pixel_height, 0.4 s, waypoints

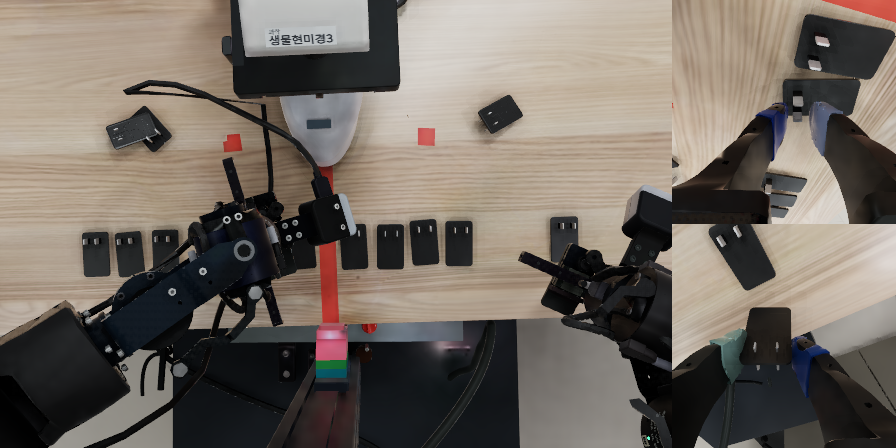R 226 653 -27, 5 100 8, 91 -2 -42, 29. L -103 693 25, -3 100 9, 27 10 -96, 15. Camera 714, -3 100 5, 100 3 0

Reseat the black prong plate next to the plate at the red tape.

R549254059441459516495 L258231037500500500486
